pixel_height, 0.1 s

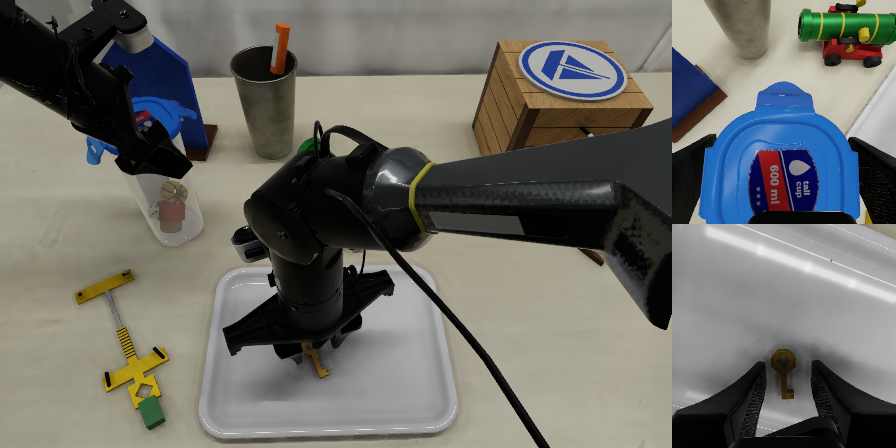R -15 459 210, 2 100 -1, 93 -1 37, 35. L -190 337 387, 39 87 30, 63 -1 -78, 99. Camera 484, 1 78 63, 100 -2 0

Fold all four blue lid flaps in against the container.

R313341014502500502501 L145110184502499501501
